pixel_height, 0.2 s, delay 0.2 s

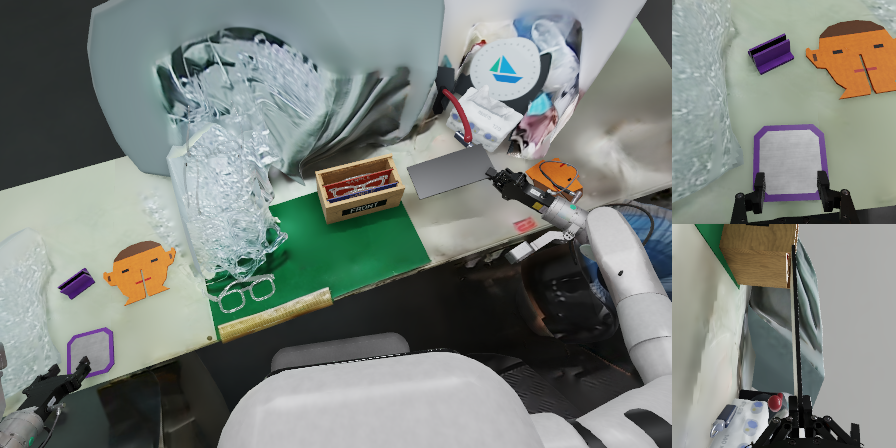R 345 720 406, -78 9 62, -13 -99 -2, 4. L -522 772 5, -17 77 61, 97 0 26, 50. Camera 844, 0 93 37, 100 0 0

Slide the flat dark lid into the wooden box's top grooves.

R481161125502511500496 L068369072500500500499
